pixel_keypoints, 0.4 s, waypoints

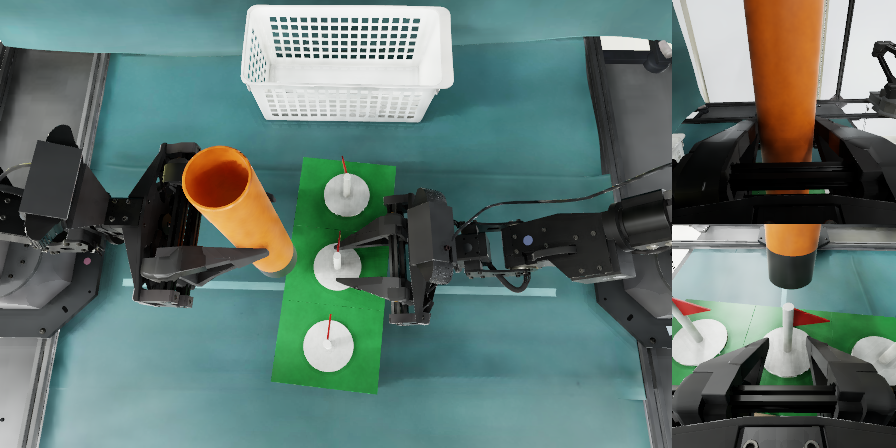R 11 49 576, -92 12 38, -1 -96 28, 36. L -73 0 426, 99 2 -13, -5 95 -29, 46. Camera 690, -1 -29 -96

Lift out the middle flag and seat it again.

R597545499502571506502548488 L301496500421515516422484485
